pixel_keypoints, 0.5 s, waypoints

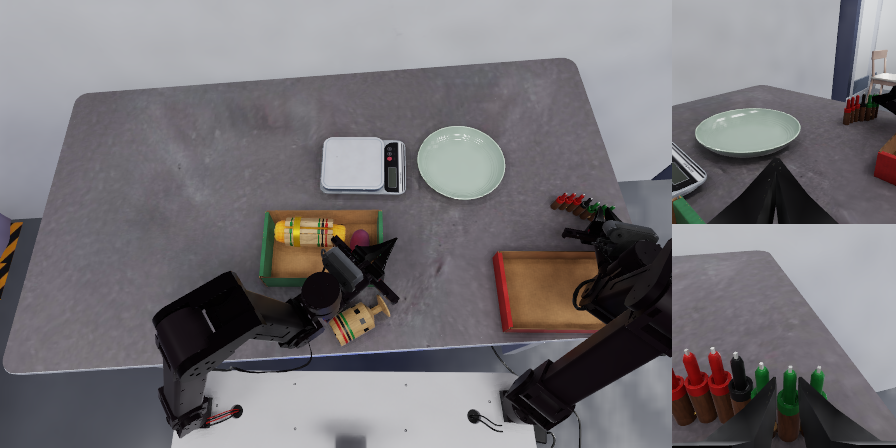R 565 -24 877, 24 -76 61, 97 19 -14, 13. L 108 37 796, 74 -63 22, 67 66 -33, 0. Camera 878, -5 -41 -91

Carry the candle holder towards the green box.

R795546429765478448787480445 L510590500560534500552523500
